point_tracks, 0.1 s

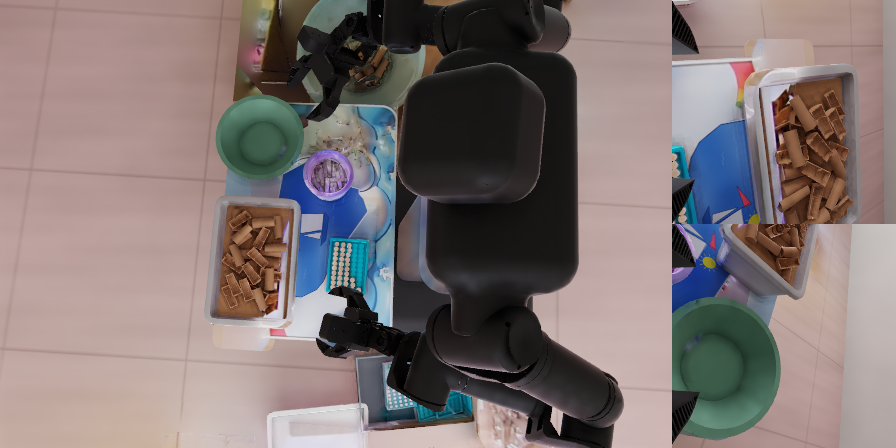R -88 -258 1288, -62 60 50, -45 -80 40, 94. L -28 196 1247, -61 -11 79, 26 -96 7, 94. Camera 1397, 0 -17 -99
0: (329.7, 68.8, 1.228)
1: (307.4, 127.2, 1.265)
2: (285.9, 90.2, 1.311)
10: (358.3, 329.0, 1.152)
11: (329.8, 289.3, 1.251)
12: (315.8, 340.9, 1.243)

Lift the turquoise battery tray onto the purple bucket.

0: (332.2, 78.2, 1.223)
1: (314.4, 138.5, 1.257)
2: (290.8, 104.1, 1.309)
10: (356.5, 327.3, 1.150)
11: (330.5, 286.9, 1.251)
12: (316.4, 338.3, 1.246)
